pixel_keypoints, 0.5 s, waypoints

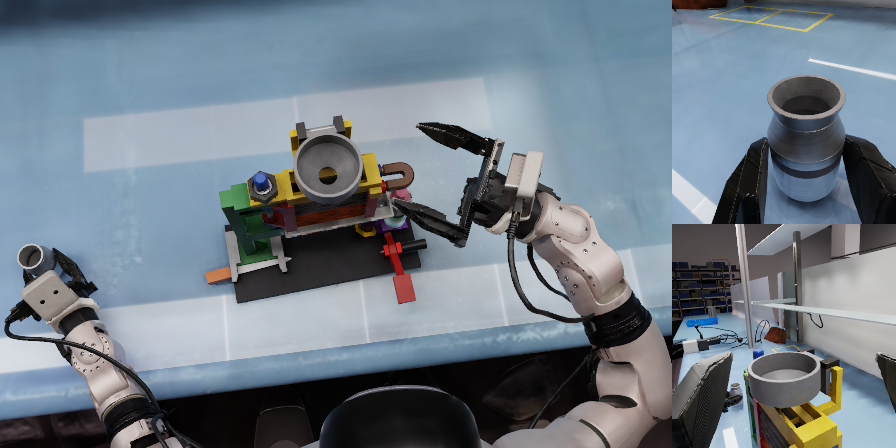R 80 -59 663, -90 -39 -16, 33 -89 32, 82. L -416 59 933, -61 -65 46, 78 -61 17, 42. Camera 952, 0 -28 -96

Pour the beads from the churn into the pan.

R680484500563483499594348501 L248650502217554498206566505
